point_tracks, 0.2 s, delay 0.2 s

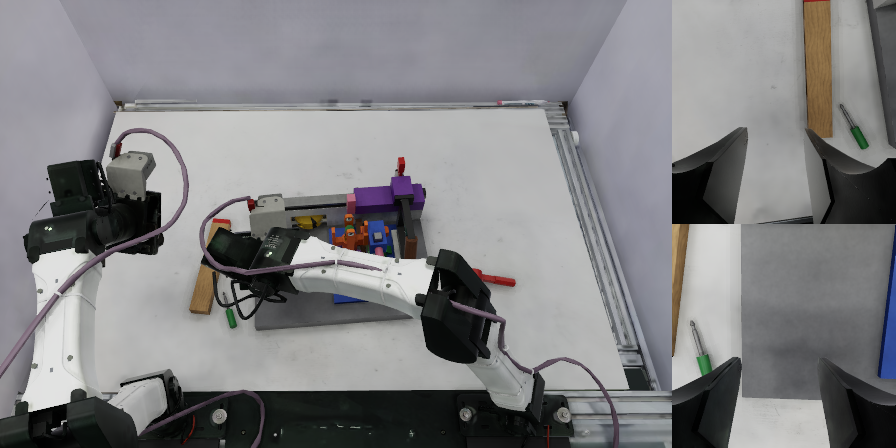R -117 86 921, -9 -14 99, 99 -8 8, 58. L -329 19 866, 10 -15 98, 99 14 -8, 44. Camera 954, 0 -52 -86
0: (269.8, 288.1, 0.803)
1: (251.2, 272.8, 0.918)
2: (293.6, 269.0, 0.924)
10: (108.2, 248.4, 0.748)
11: (163.8, 237.5, 0.863)
12: (128.5, 232.3, 0.868)

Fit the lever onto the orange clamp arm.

0: (298.9, 257.7, 0.766)
1: (278.7, 248.4, 0.883)
2: (322.9, 253.8, 0.887)
10: (108.2, 248.3, 0.747)
11: (163.9, 237.5, 0.863)
12: (128.3, 232.2, 0.868)
